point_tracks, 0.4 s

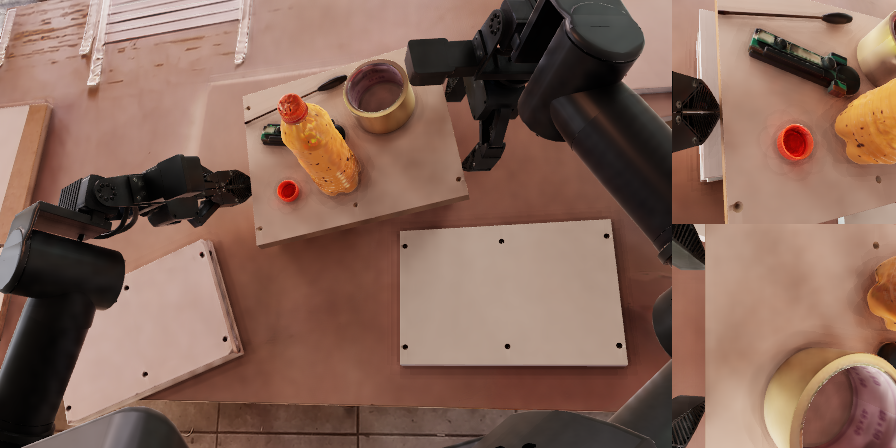R 173 -122 899, -17 37 91, -12 -93 35, 103. L -136 -56 943, 66 -11 74, 22 98 -4, 0. Camera 902, -28 -33 -90
0: (488.5, 92.6, 0.790)
1: (464.3, 177.6, 0.878)
2: (448.0, 102.8, 0.921)
10: (179.3, 193.1, 0.854)
11: (247.9, 193.5, 0.943)
12: (245.1, 180.7, 0.944)

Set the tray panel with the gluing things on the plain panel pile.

0: (465.9, 84.2, 0.798)
1: (443.5, 169.5, 0.885)
2: (425.6, 95.8, 0.928)
10: (179.8, 180.6, 0.851)
11: (250.4, 181.5, 0.936)
12: (247.7, 168.5, 0.937)
